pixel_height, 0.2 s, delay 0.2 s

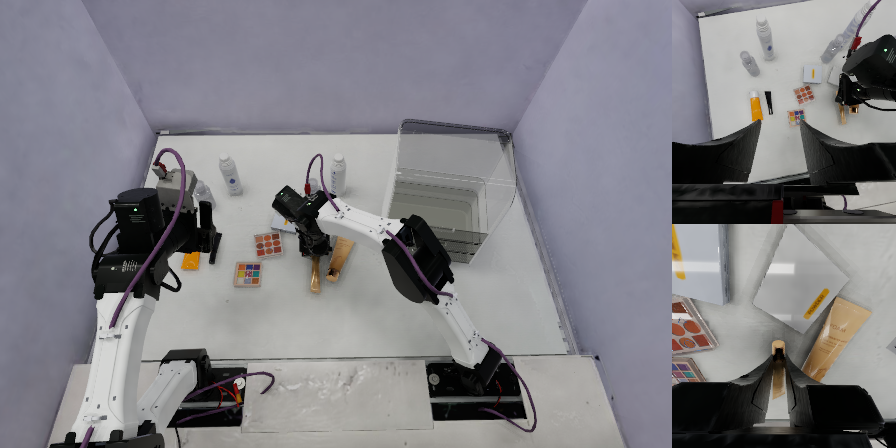R -43 921 471, 0 96 29, 100 -1 2, 15. L -277 695 418, 13 56 82, 99 0 -16, 60. Camera 940, 1 85 52, 100 -1 0

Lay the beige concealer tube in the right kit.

R315254018502500501492 L198230240498500499501
